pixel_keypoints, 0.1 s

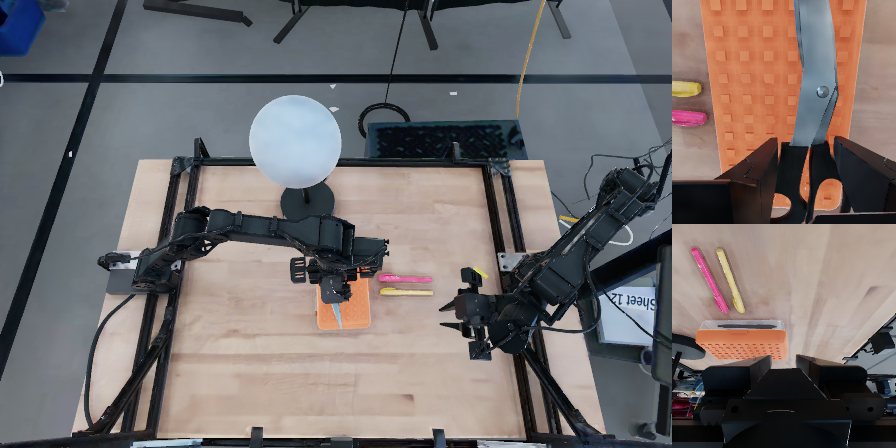R 232 199 868, -68 28 68, -1 92 -39, 25. L -3 121 942, 6 41 91, -100 8 3, 33. Camera 1033, -1 -41 -91

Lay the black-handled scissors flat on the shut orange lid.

R661628500607621502609657499 L509547533507572529516572530
